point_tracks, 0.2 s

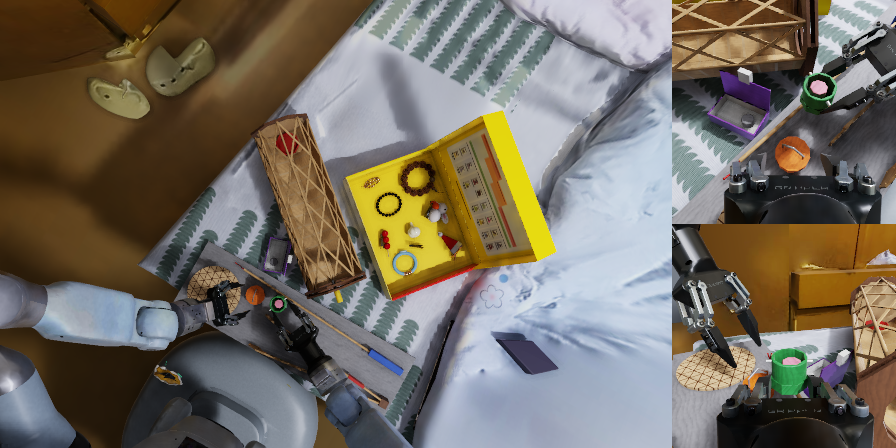R -141 205 1352, -56 -74 38, 80 -59 3, 41. L -229 187 1352, 49 -7 87, 22 97 -4, 64. Camera 1460, 0 -5 -100
0: (305.7, 344.5, 1.307)
1: (270.3, 312.5, 1.351)
2: (289.7, 298.1, 1.353)
10: (212.4, 308.1, 1.247)
11: (248.6, 314.5, 1.350)
12: (241.5, 281.9, 1.354)

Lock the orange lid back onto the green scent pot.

0: (305.8, 344.5, 1.306)
1: (276.9, 307.7, 1.351)
2: (283.3, 302.9, 1.352)
10: (213.6, 307.8, 1.255)
11: (249.7, 314.7, 1.358)
12: (242.5, 281.5, 1.362)
